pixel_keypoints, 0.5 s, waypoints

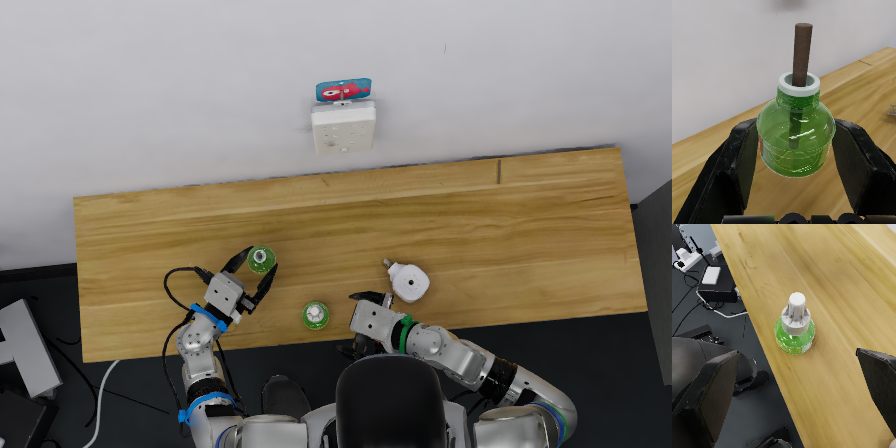R 18 158 1394, -78 -11 62, 31 -92 22, 79. L -121 59 1400, 58 -75 31, 81 57 -14, 45. Camera 1481, 0 -22 -97

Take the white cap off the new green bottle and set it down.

R538653529473662530486603525 L379641500430560502421549498
